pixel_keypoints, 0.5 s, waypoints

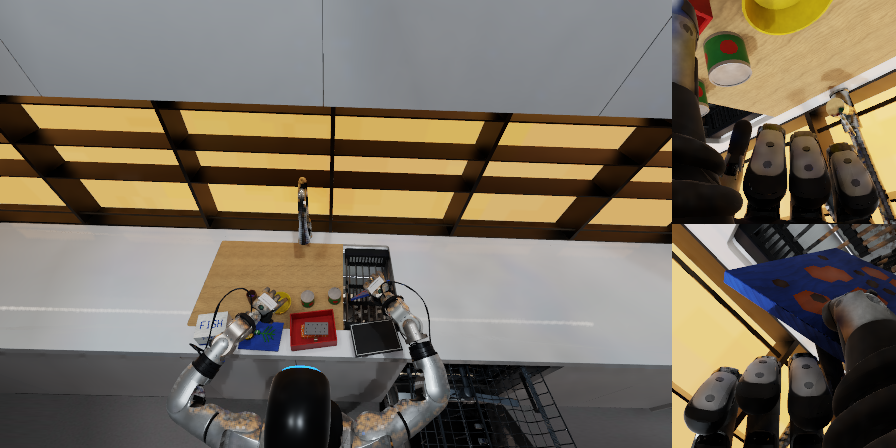R 134 226 905, 10 35 93, 56 76 -34, 7, tips -2 -86 138, -3 -109 140, 3 -82 91, 19 -84 92, 32 -91 85. L -197 282 876, 12 52 85, 51 -76 40, 65, tips -9 63 141, -9 144 141, 6 89 85, 19 95 84, 32 100 78. Camera 963, 3 -70 -71

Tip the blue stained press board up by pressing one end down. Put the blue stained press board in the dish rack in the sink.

R543600562542603552544608556t500500500i500500500 L427610493448604497432643494t500501500i500499500
